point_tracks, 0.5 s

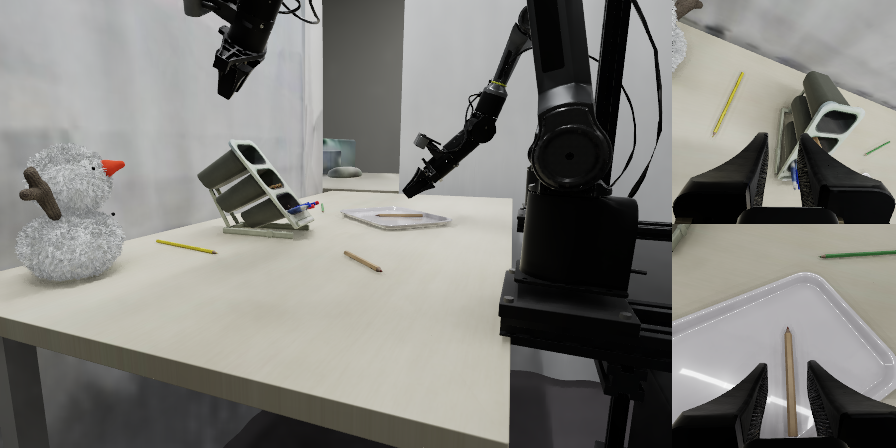R 187 -85 1070, -73 63 25, 11 -26 96, 30. L -172 -226 685, -46 62 64, 23 -60 76, 24. Camera 181, 0 -98 -18
0: (447.1, 158.9, 1.040)
1: (410.1, 192.6, 1.046)
2: (408.9, 189.0, 1.094)
10: (254.5, 15.8, 0.609)
11: (235.6, 80.3, 0.702)
12: (224.2, 89.8, 0.668)

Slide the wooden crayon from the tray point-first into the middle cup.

0: (455.3, 162.3, 1.045)
1: (417.2, 194.4, 1.051)
2: (415.4, 190.2, 1.099)
10: (254.5, 15.8, 0.609)
11: (235.6, 80.4, 0.702)
12: (224.2, 89.8, 0.668)
